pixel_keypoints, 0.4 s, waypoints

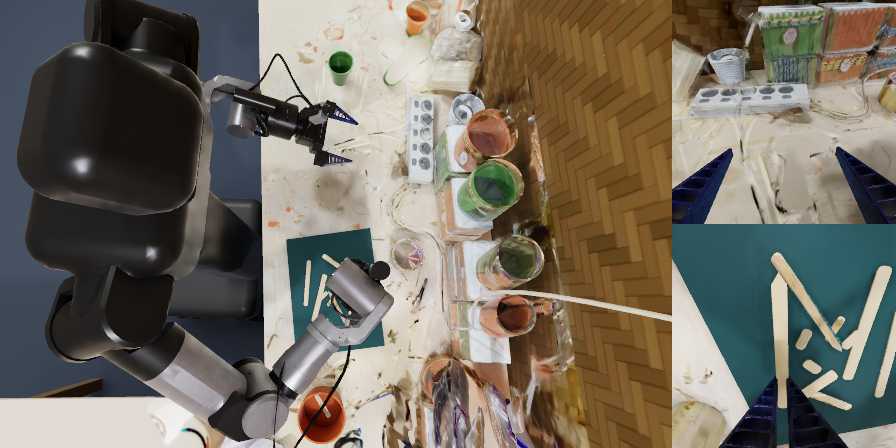R 46 159 1054, 0 18 98, -99 -12 3, 11. L 41 -214 1079, 94 21 26, -16 96 -21, 103. Camera 1102, 0 -19 -98

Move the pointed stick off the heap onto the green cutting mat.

R527591519532596517515592517
